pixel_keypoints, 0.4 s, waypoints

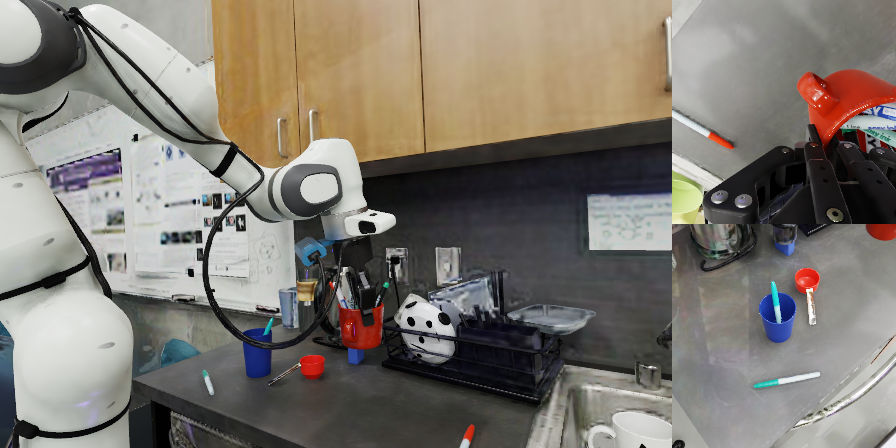R 59 181 724, 20 97 14, -19 -10 98, 9. Camera 372, -5 -100 -1

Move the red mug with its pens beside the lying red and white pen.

R568609363585713370580705362
